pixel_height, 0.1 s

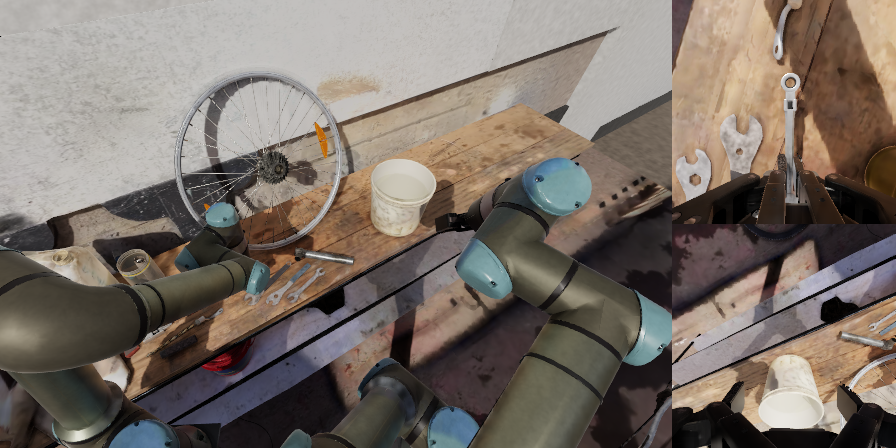R 285 560 452, -1 88 48, -100 2 -5, 87. L -283 943 546, 0 100 0, -77 0 64, 9. Camera 980, 1 77 63, 100 -1 0

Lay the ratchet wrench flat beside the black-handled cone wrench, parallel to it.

R462228420500500500501 L247280023500500500491
